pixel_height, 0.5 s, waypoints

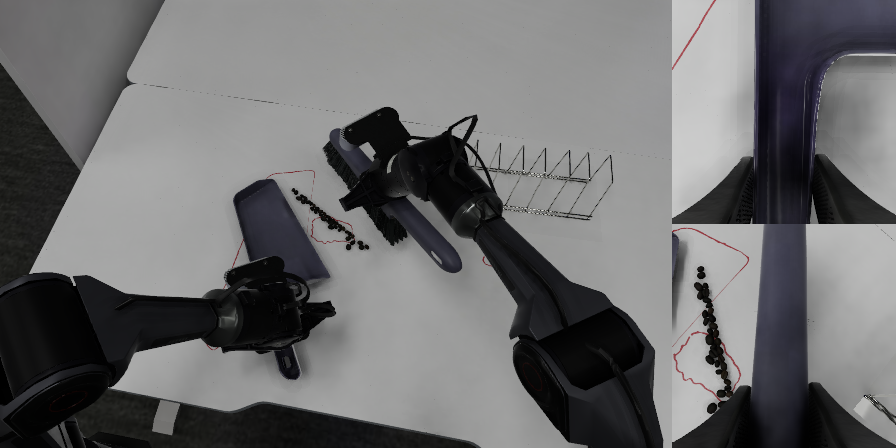R 65 684 455, -20 86 46, 86 -7 51, 29. L -89 787 251, -8 97 22, 94 0 33, 30. Camera 822, 0 87 49, 100 0 0

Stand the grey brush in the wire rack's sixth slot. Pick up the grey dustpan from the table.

R378182138500500500471 L280333021500500501515
